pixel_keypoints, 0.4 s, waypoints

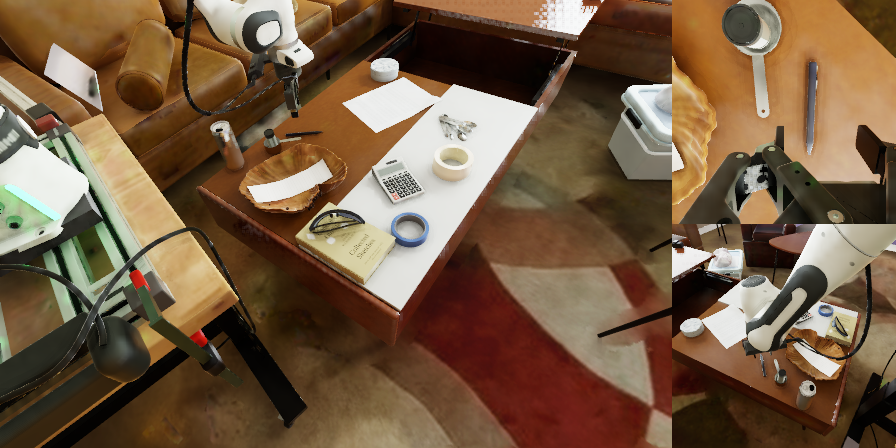R -128 -362 1059, 7 61 79, -1 -79 61, 64. Camera 699, -9 -61 -79

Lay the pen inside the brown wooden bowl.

R455277511461344507462319513
